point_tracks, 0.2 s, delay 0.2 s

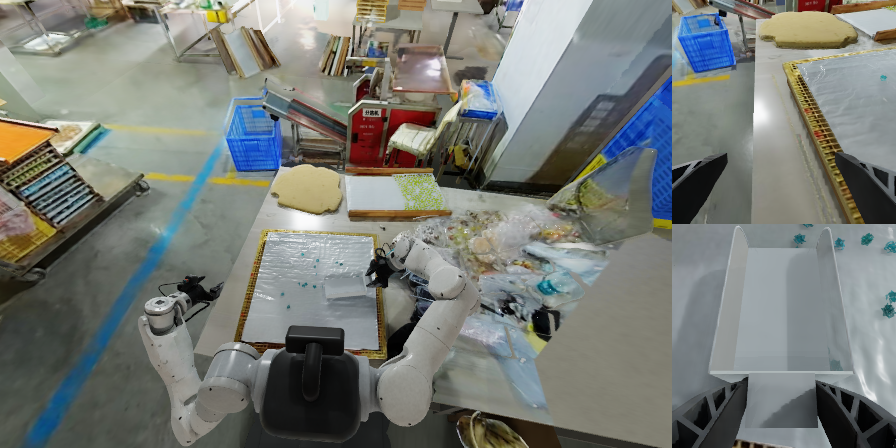R 143 247 1190, -57 57 58, -9 -76 65, 42. L -490 229 1083, 23 -24 94, 95 25 -17, 80. Camera 1216, 2 -63 -78
0: (387.9, 267.6, 1.120)
1: (370.3, 287.3, 1.170)
2: (367.8, 274.6, 1.211)
10: (189.6, 296.8, 0.970)
11: (223.1, 285.5, 1.074)
12: (201.0, 278.3, 1.091)

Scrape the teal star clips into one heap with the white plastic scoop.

0: (391.1, 280.0, 1.082)
1: (371.1, 286.3, 1.171)
2: (372.8, 282.4, 1.182)
10: (189.6, 296.8, 0.970)
11: (223.1, 285.5, 1.074)
12: (201.0, 278.4, 1.092)
